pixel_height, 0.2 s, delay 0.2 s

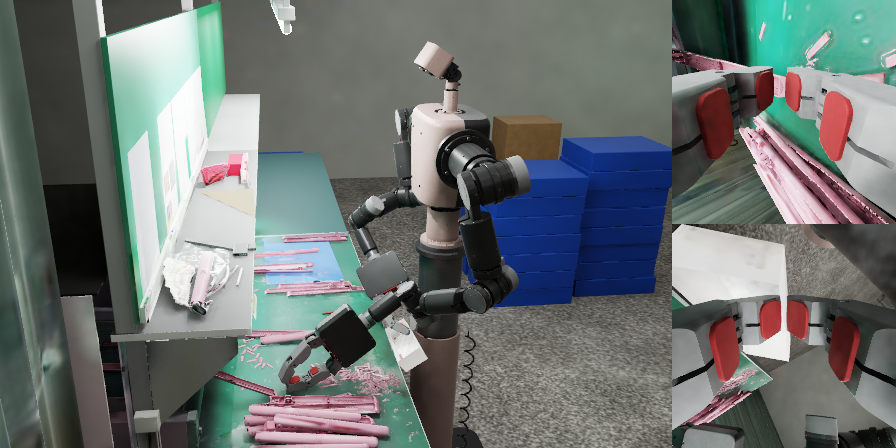R 235 1012 1782, 40 65 -65, 87 -48 6, 9. L -138 996 1485, -80 52 -29, 52 85 9, 20. Camera 1027, 0 34 94, 100 0 0

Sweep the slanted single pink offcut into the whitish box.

R411332015500500500499 L286384024500500500502
